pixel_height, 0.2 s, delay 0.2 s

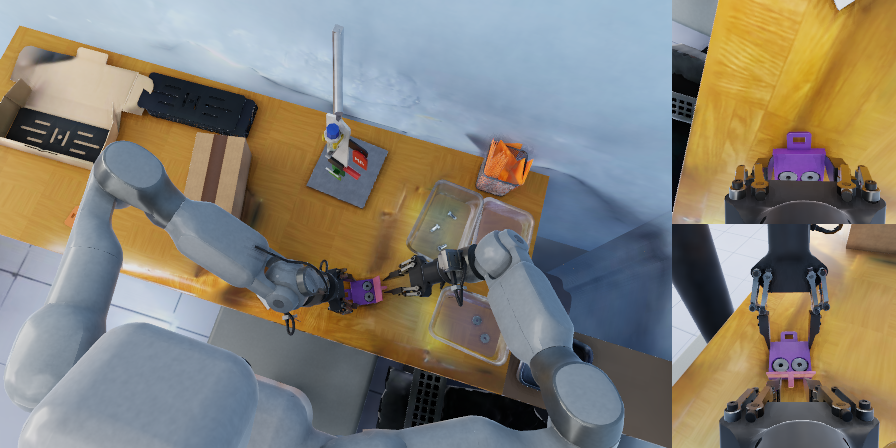R 119 1237 208, -66 75 -8, -13 0 99, 27. L 45 1270 196, 47 88 6, -13 0 99, 58. Camera 1282, 0 96 28, 100 0 0

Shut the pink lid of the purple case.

R380287045501500484501 L355293012500500500459
